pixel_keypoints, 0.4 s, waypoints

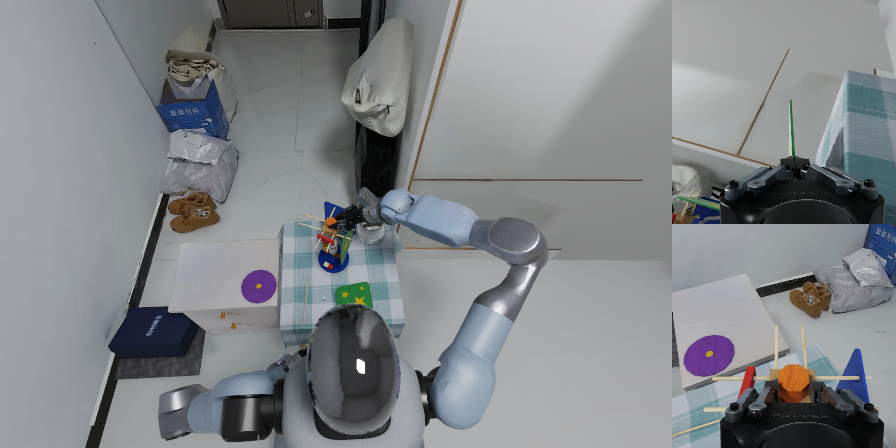R -14 -3 1246, -65 17 74, 37 -78 50, 32. L 31 355 1280, 75 -62 24, 26 60 76, 3. Camera 1327, -2 -54 -84

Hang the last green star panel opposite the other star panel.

R519489500495502507497495494 L462655481485617492484613501
